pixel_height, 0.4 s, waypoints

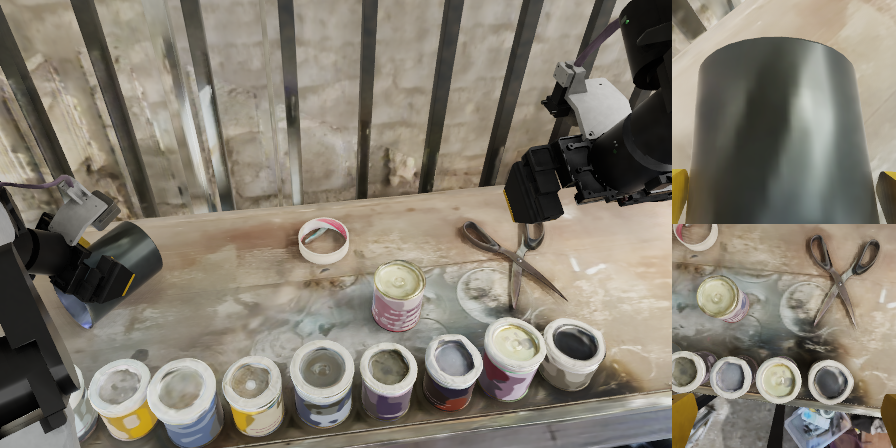R 238 374 419, -13 88 45, 97 2 25, 94. L -342 600 534, 36 76 54, 81 4 -59, 93. Camera 679, 0 70 71, 100 0 0

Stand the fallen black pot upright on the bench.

R568198304 L109235128496511523459
